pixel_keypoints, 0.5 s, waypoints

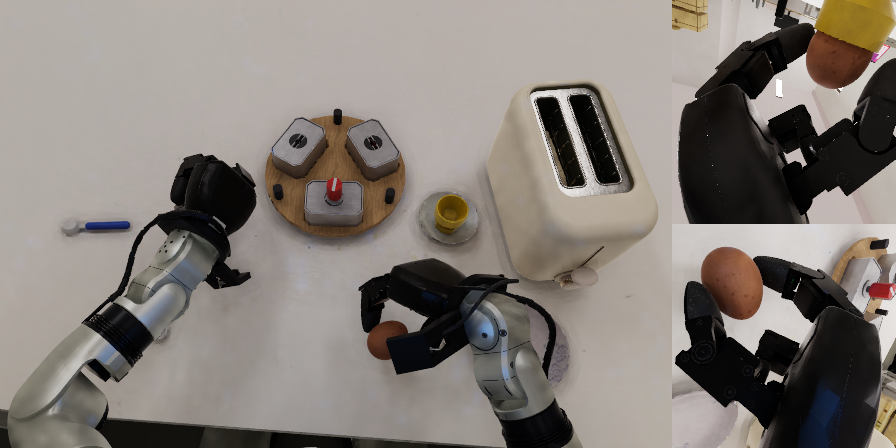R 61 139 629, -33 74 58, -66 -62 42, 39, tips 4 61 132, 2 109 128, -40 44 61. L -183 -42 713, -55 -19 81, -69 65 -31, 51, tips -5 -55 133, -6 -114 135, -41 -42 56. Camera 677, 0 -45 -89

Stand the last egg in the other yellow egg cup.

R588536475573627532561610505 L412479433352489442397431447t500499500i500500500
